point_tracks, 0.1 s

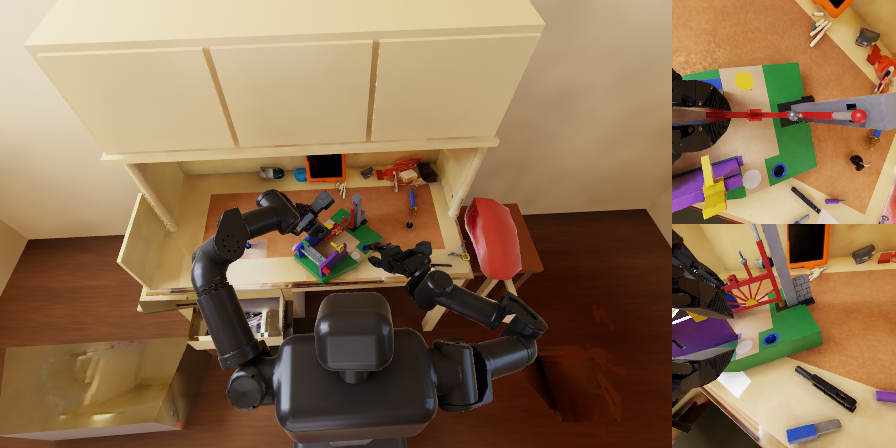R 124 104 1298, -52 -9 85, 23 94 24, 35. L -36 32 1353, 41 24 88, 58 68 -46, 7. Camera 1249, -1 -55 -83
0: (392.3, 258.7, 1.196)
1: (368.9, 245.8, 1.292)
2: (372.1, 260.0, 1.305)
10: (311.3, 224.8, 1.248)
11: (328.4, 235.0, 1.347)
12: (324.3, 230.0, 1.359)

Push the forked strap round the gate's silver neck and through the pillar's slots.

0: (391.5, 252.1, 1.194)
1: (372.1, 243.3, 1.302)
2: (375.0, 258.3, 1.305)
10: (311.3, 224.8, 1.248)
11: (327.9, 234.4, 1.349)
12: (324.9, 230.7, 1.358)
